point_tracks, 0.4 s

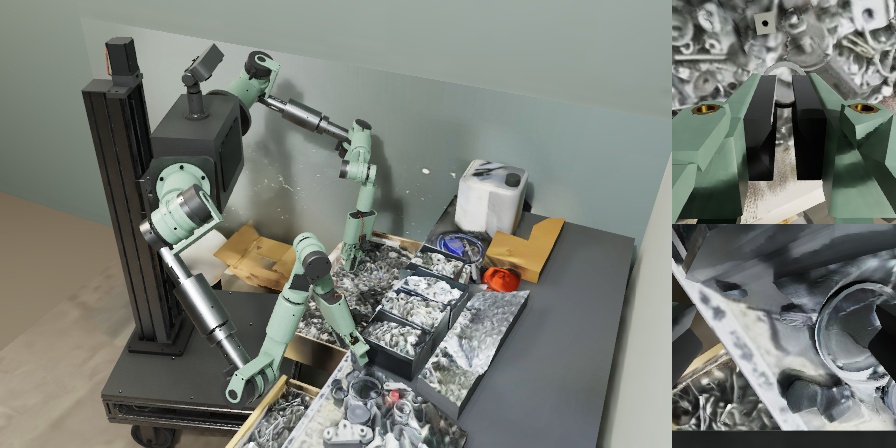R 42 308 1558, 31 79 52, 51 32 -79, 75. L 47 132 2087, -18 84 51, -79 19 -58, 7. Camera 1190, 0 -83 -56
0: (337.7, 317.2, 1.495)
1: (343.0, 343.9, 1.596)
2: (364.4, 363.2, 1.520)
10: (357.9, 234.1, 2.025)
11: (347.3, 266.4, 2.079)
12: (354.0, 264.4, 2.095)

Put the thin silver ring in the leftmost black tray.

0: (337.7, 317.2, 1.495)
1: (342.9, 344.0, 1.596)
2: (364.3, 363.2, 1.520)
10: (357.7, 225.7, 2.011)
11: (349.3, 259.6, 2.061)
12: (355.0, 257.8, 2.075)
